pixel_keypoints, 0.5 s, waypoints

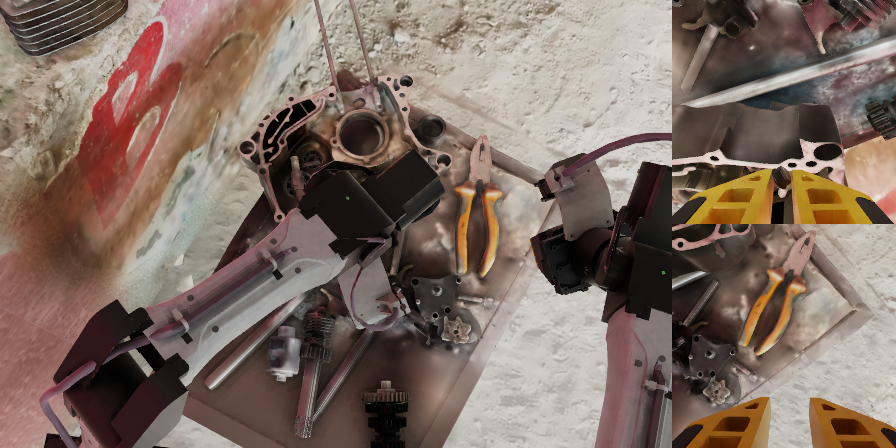R 247 17 918, -18 -17 97, 93 -34 11, 19. L 4 22 984, -7 7 100, -90 43 -10, 8. Camera 1083, 0 -28 -96

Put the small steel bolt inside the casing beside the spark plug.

R774557500707530500734514500 L466417550471443546483422542
